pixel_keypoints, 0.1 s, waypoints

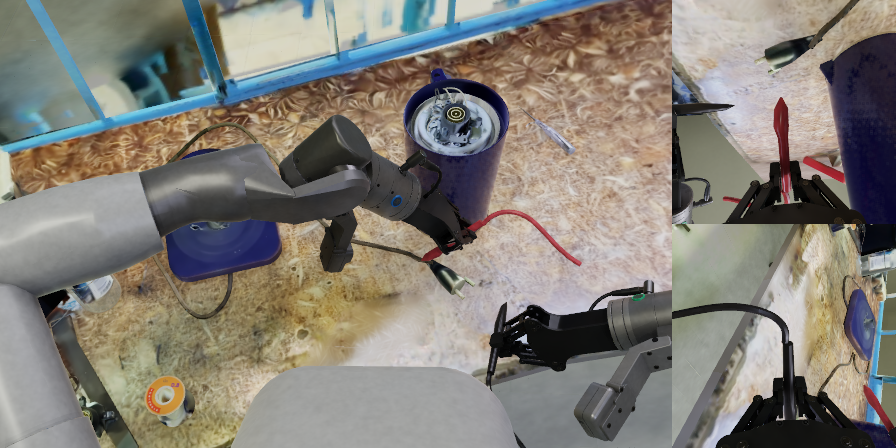R 203 149 806, -77 24 59, -55 -73 -42, 11. L 162 10 815, 66 28 69, -24 -80 56, 10. Camera 845, -9 -55 -83

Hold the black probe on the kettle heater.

R748652503655683499648666504 L582466494633503492638522499
